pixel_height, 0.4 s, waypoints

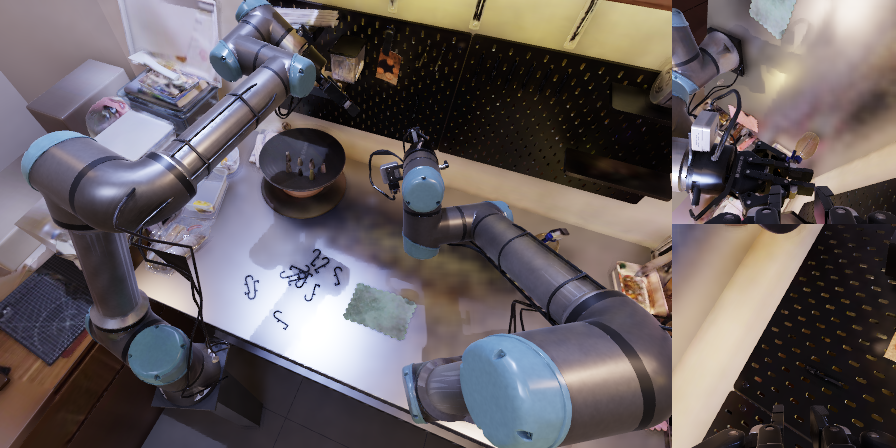R 211 673 696, 17 46 87, -31 -82 49, 22. L 41 583 725, 74 57 -36, 0 54 84, 27. Camera 1038, 0 83 56, 100 0 0

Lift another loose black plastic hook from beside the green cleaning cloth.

R417191330490485512501 L353109455500500500499
